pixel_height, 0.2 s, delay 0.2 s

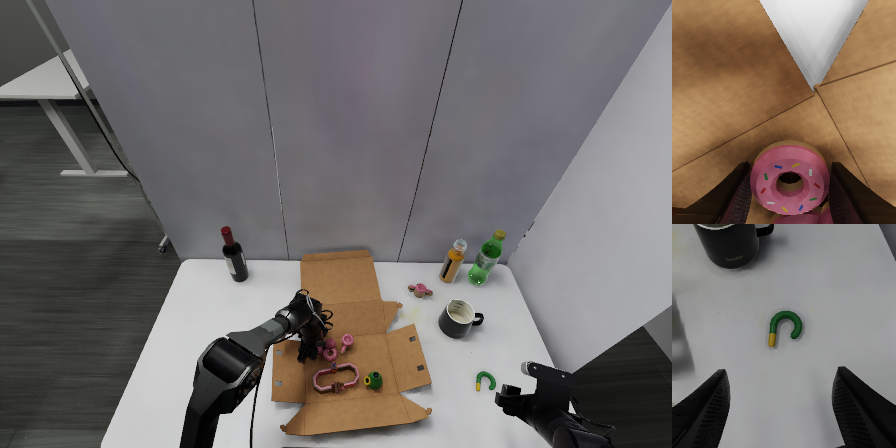R 395 729 224, 14 78 61, 96 3 -27, 55. L -54 923 408, 6 100 -1, 41 -1 91, 43. Camera 945, 1 71 71, 100 -1 0

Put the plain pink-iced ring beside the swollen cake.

R521395217500500500499 L315349021500500500496
